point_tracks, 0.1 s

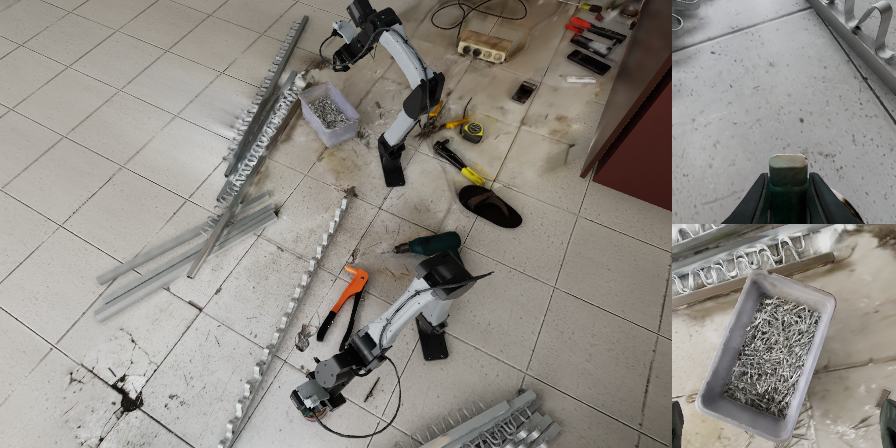R 30 -544 1483, -45 14 88, 62 -66 42, 97. L -73 458 1103, -61 73 31, -60 -68 43, 20. Camera 1282, 0 -53 -85
0: (363.0, 42.2, 1.377)
1: (333.9, 69.5, 1.458)
2: (355.5, 51.7, 1.507)
10: (336.0, 378.9, 1.066)
11: (302.0, 402.5, 1.111)
12: (311.2, 416.2, 1.094)

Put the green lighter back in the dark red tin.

0: (363.0, 42.3, 1.377)
1: (333.9, 69.6, 1.458)
2: (355.6, 51.7, 1.508)
10: (336.3, 379.5, 1.076)
11: (302.8, 403.8, 1.119)
12: (310.6, 415.4, 1.104)
